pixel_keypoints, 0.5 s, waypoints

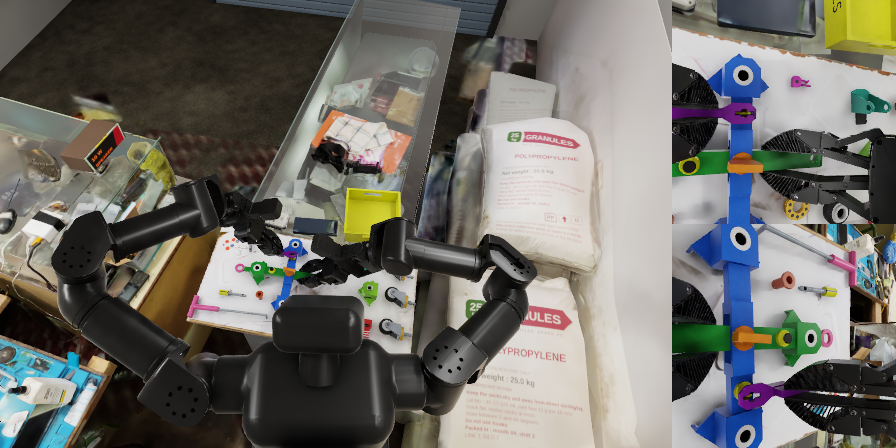R -95 153 1159, -72 28 63, 16 -82 54, 24. L -172 75 1160, 45 54 71, -12 83 -55, 7. Camera 1091, 3 -55 -84

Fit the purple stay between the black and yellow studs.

R497565501467583507468574496 L417508504442544505442536501
